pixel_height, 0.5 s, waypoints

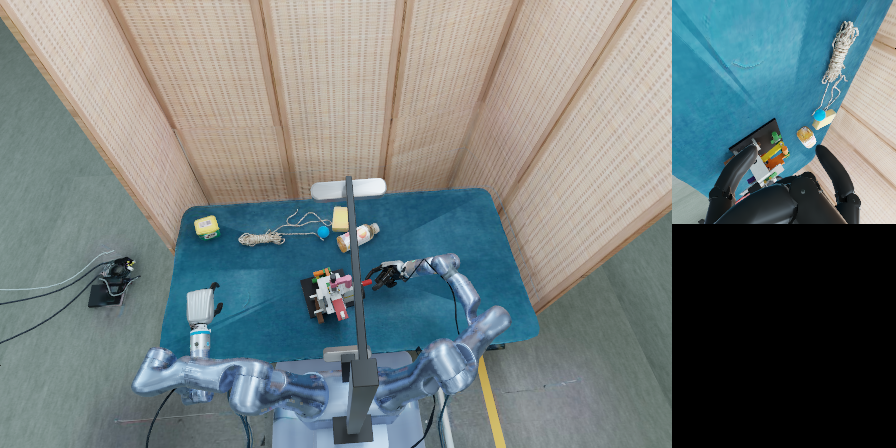R 113 1277 568, -96 -1 -29, -21 71 68, 88, tips -41 82 131, -51 153 137, -52 87 95, -55 85 65, -70 83 53. L -403 1200 491, 46 69 56, -12 -57 81, 51, tips 25 94 124, 45 132 141, 38 76 82, 48 74 63, 62 70 51. Camera 1406, -1 84 54, 100 1 0

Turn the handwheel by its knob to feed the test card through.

R375290132500500500506t500501500i500499500 L219296206500500500501t500501499i500499500l500500500
